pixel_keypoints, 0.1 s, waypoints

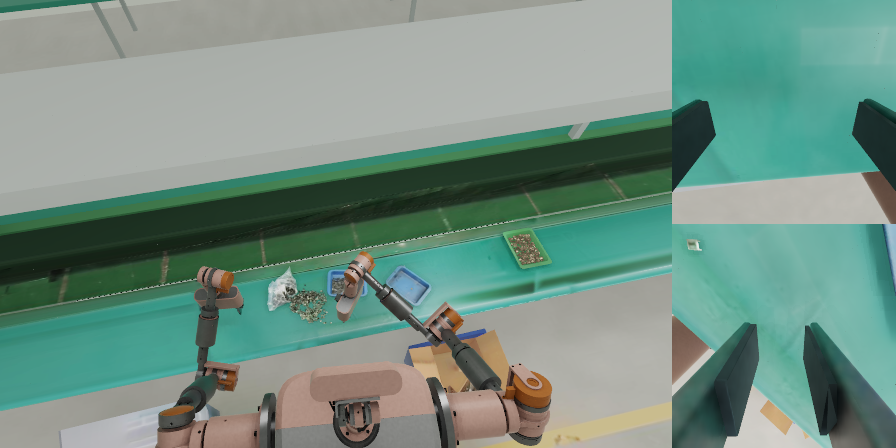R 51 328 1387, 1 57 82, 46 -73 50, 24. L -397 323 1359, 2 58 82, 100 -7 3, 78. Camera 1386, -2 -56 -83

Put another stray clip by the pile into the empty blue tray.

R509615497506638499511627495 L384610500
